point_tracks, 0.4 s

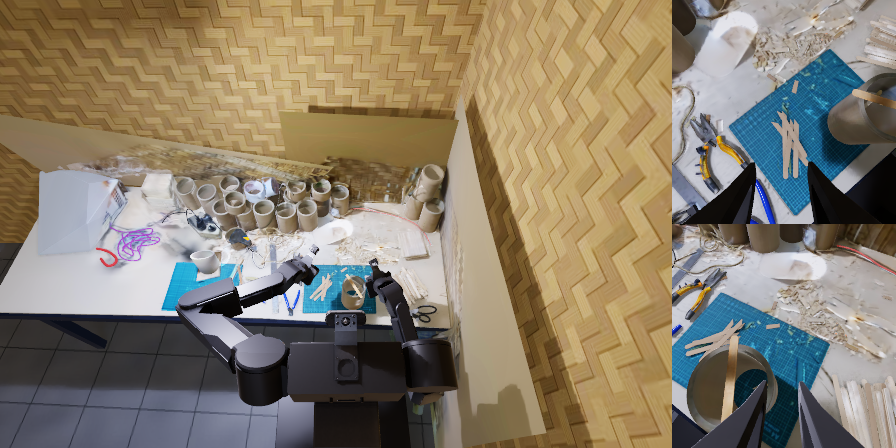R 128 201 1369, -34 -19 92, 89 -37 25, 24. L -87 171 1369, 39 5 92, 77 53 -36, 38. Camera 1435, -1 -56 -83
0: (384.3, 288.1, 1.258)
1: (364.6, 279.3, 1.363)
2: (374.7, 274.6, 1.374)
10: (297.7, 271.2, 1.259)
11: (318.9, 273.5, 1.358)
12: (307.5, 264.7, 1.379)

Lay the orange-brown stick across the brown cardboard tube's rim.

0: (397.5, 286.4, 1.253)
1: (377.4, 275.9, 1.358)
2: (387.8, 271.5, 1.368)
10: (297.7, 271.2, 1.259)
11: (319.1, 273.6, 1.358)
12: (307.3, 264.6, 1.380)
